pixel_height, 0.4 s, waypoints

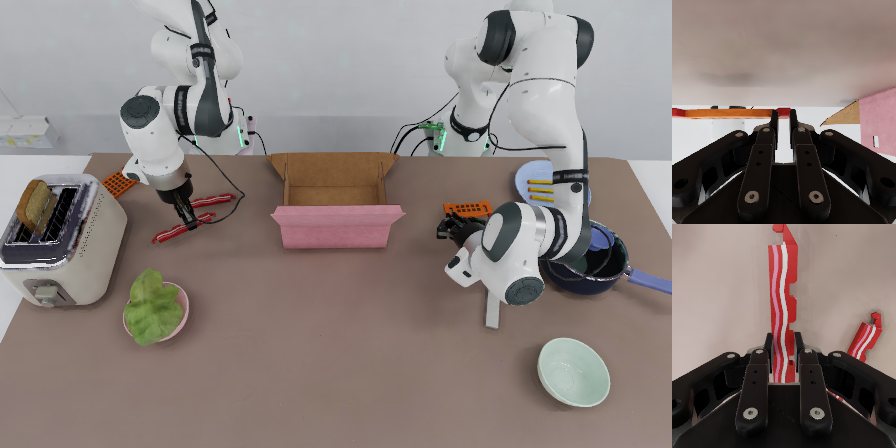R -343 845 604, 0 100 0, -52 0 86, 22. L 302 844 625, -11 52 85, -99 0 -13, 13. Camera 900, 1 81 58, 100 -2 0

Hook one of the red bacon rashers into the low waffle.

R194215086498475521478 L450208092482518519487
